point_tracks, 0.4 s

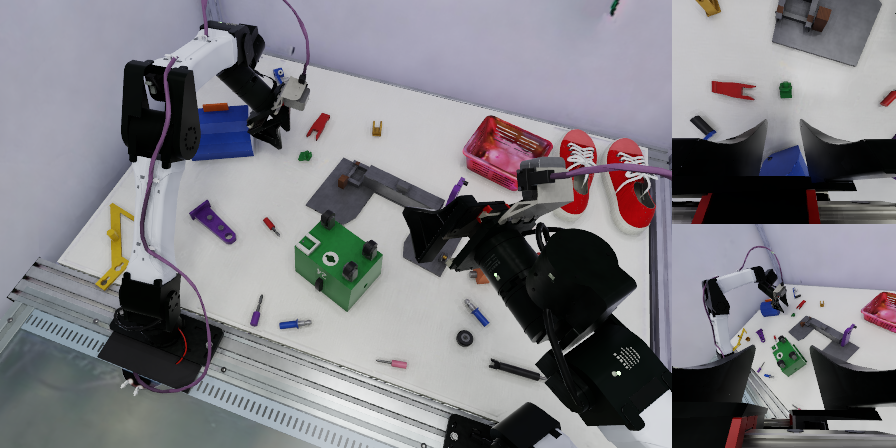R 133 -17 574, -38 -74 56, 86 -7 50, 88. L -115 -195 993, 62 54 57, -27 83 -48, 51. Camera 800, 1 -53 -85
0: (494.5, 287.4, 0.507)
1: (406.9, 212.7, 0.547)
2: (470.7, 208.2, 0.601)
10: (243.2, 97.4, 0.925)
11: (278.2, 147.3, 0.976)
12: (288.8, 123.6, 1.010)

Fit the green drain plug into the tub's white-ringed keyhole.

0: (494.5, 287.4, 0.507)
1: (406.9, 212.6, 0.547)
2: (470.7, 208.1, 0.601)
10: (246.7, 100.5, 0.931)
11: (283.0, 149.3, 0.978)
12: (293.6, 125.9, 1.011)
